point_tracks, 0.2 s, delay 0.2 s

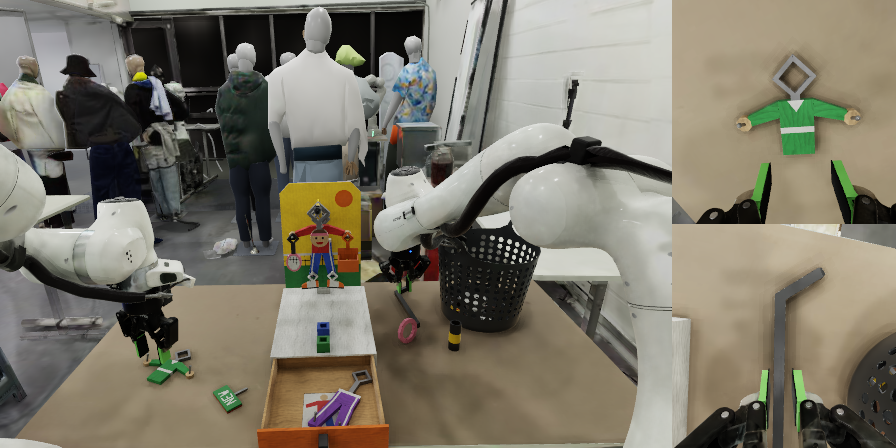R 183 168 1110, 6 83 55, 99 -13 10, 22. L -385 274 871, 2 94 34, 93 11 -35, 52. Camera 611, -2 -94 -34
0: (405.3, 250.9, 1.044)
1: (396.0, 287.5, 1.108)
2: (411.3, 285.2, 1.112)
10: (143.6, 303.9, 0.830)
11: (167.2, 357.2, 0.858)
12: (140.9, 349.9, 0.883)

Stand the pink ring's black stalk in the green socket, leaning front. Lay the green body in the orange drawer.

0: (405.3, 250.6, 1.048)
1: (396.5, 287.1, 1.112)
2: (411.6, 284.7, 1.116)
10: (143.5, 303.9, 0.830)
11: (167.1, 357.1, 0.858)
12: (140.9, 349.8, 0.883)
